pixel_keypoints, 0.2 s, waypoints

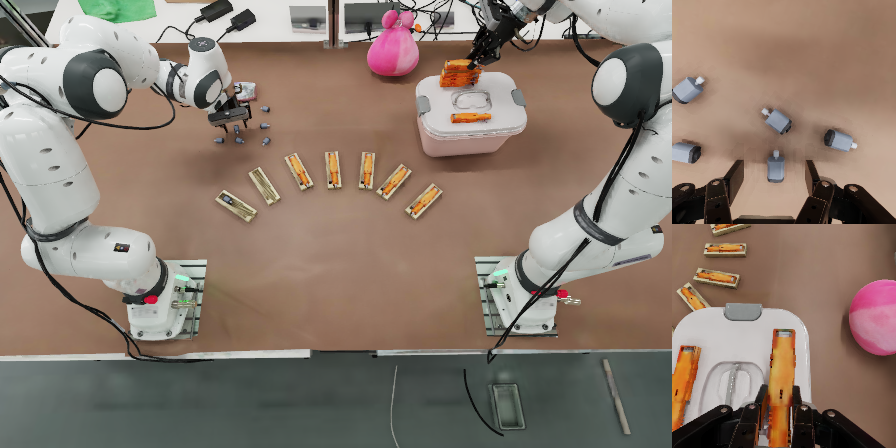R 415 -498 1080, -40 37 84, -5 -92 38, 24. L -357 -346 1250, 0 38 93, -96 27 -11, 62. Camera 1052, 0 -38 -93

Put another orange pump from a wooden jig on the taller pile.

R666210498634263502634255494 L391320500388359500414350501
